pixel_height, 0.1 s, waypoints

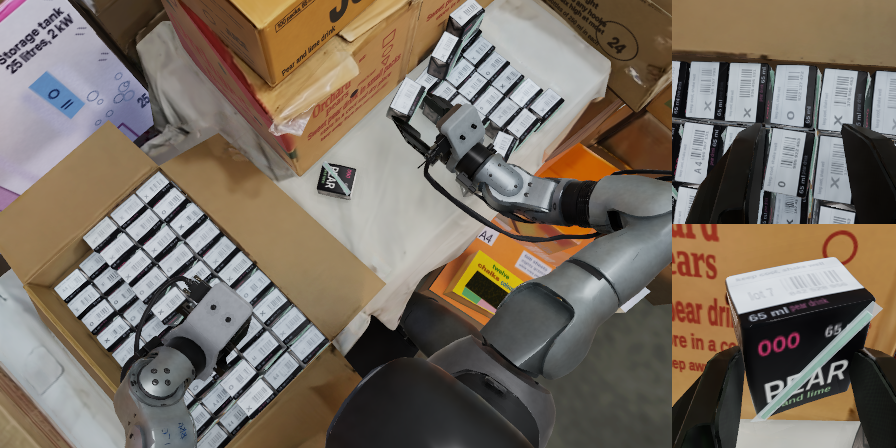R 105 695 301, -70 12 71, 71 -5 70, 44. L -129 672 20, 32 81 50, 76 10 -65, 34. Camera 854, 0 98 19, 100 0 0

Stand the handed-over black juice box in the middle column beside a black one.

R368146157502497501490 L249280193506487504499
